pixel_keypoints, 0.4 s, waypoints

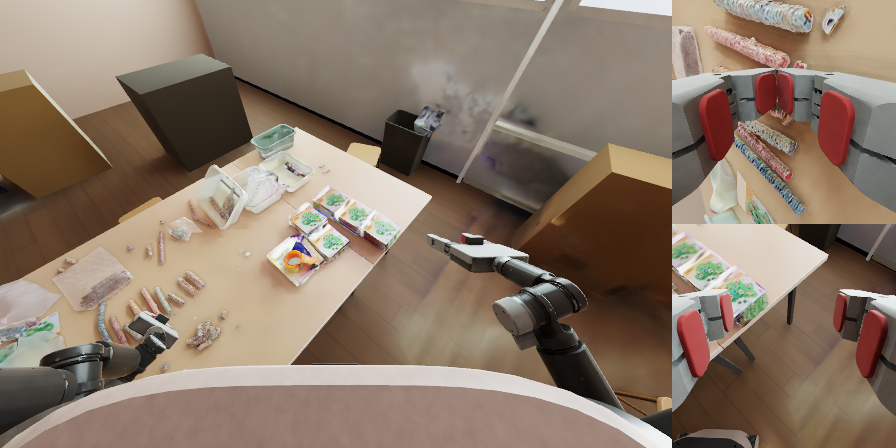R 396 52 811, -2 -17 98, 100 1 2, 105. L -746 396 939, -62 16 77, 61 71 34, 12. Base. Camera 997, 0 -61 -79

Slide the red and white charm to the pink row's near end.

R630534498594520498626520499 L319651496321646494316641499 B500500500
